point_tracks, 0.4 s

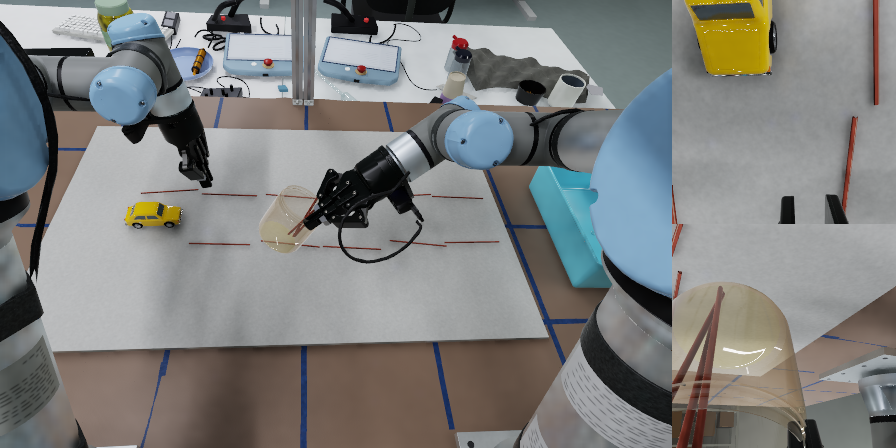R -41 -3 687, -82 57 12, 43 73 -54, 4. L -276 -95 844, 11 68 73, -6 -73 68, 18. Camera 711, 7 -61 -79
0: (369.4, 181.9, 0.673)
1: (309.2, 217.1, 0.694)
2: (314.8, 227.3, 0.681)
10: (183.8, 131.5, 0.756)
11: (207.3, 173.6, 0.857)
12: (204.4, 185.3, 0.831)

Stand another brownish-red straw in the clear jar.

0: (369.5, 182.0, 0.673)
1: (309.7, 218.0, 0.693)
2: (314.3, 226.4, 0.682)
10: (167.9, 130.8, 0.783)
11: (182.7, 168.2, 0.889)
12: (181.5, 180.5, 0.866)
